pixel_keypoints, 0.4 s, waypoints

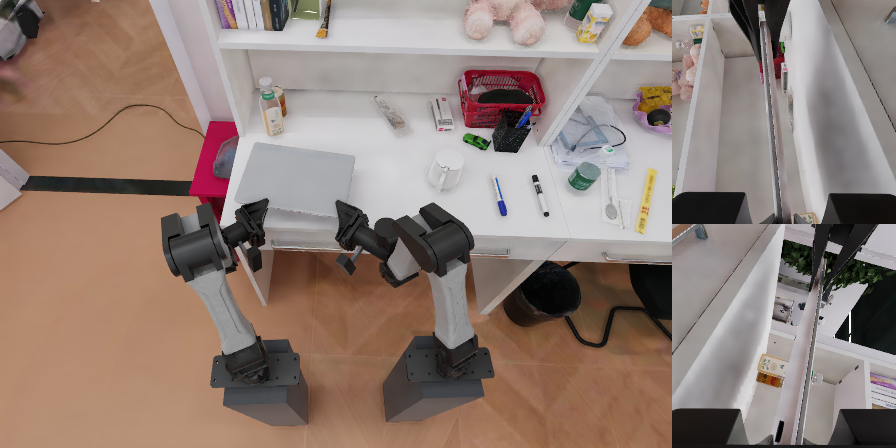R 13 -51 1046, -79 -46 41, -24 -38 -89, 16. L -194 -57 1048, 79 -47 40, -13 51 85, 12. Camera 959, 0 -51 -86

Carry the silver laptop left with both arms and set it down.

R541511525506487525505481540 L394508529433483525433476537
